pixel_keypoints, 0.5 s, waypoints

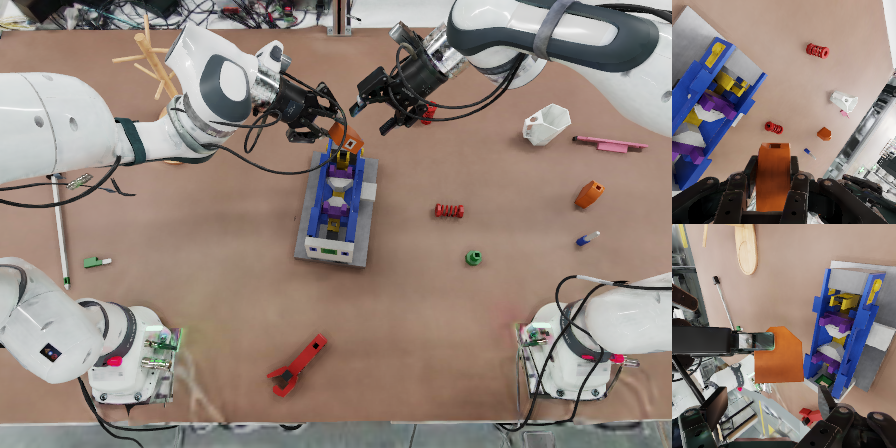R 63 -202 806, -67 49 55, 72 24 65, 84. L 1 -204 854, 72 23 66, 59 -69 -41, 32. Camera 1039, 0 -34 -94

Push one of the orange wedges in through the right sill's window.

R578291499513335498549367502 L454322496502352504496363489
